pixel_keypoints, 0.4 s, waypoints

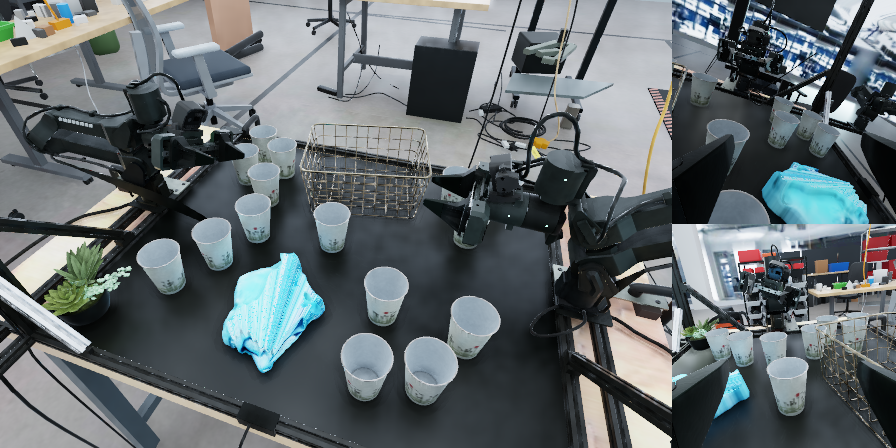R 170 -55 665, -93 -24 27, 36 -53 77, 80. L -210 -125 728, 88 30 -36, -44 26 -86, 80. Camera 593, 0 -74 -67

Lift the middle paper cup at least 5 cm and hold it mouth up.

R569499530500504617532463578
